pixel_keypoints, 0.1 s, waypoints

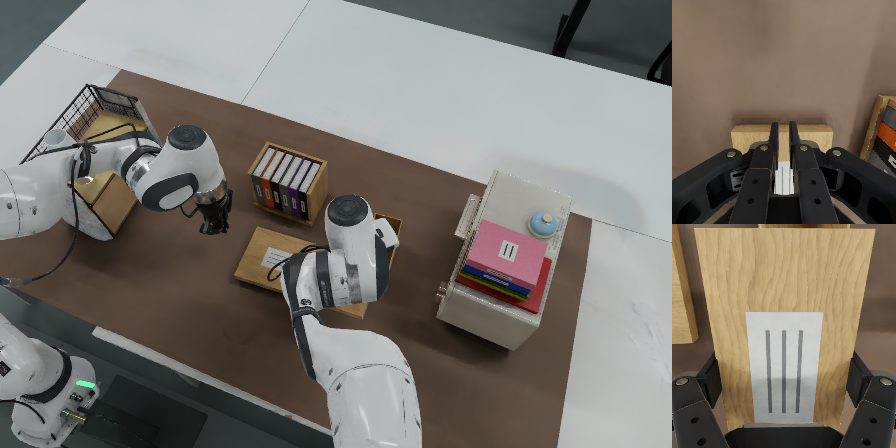R 48 132 1112, 8 44 89, 94 28 -22, 80. L -283 7 1221, 1 50 87, 32 -82 47, 11. Camera 1189, 0 -50 -87

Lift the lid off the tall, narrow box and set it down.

R510598500499617495523630504 L377466500392495502384514499
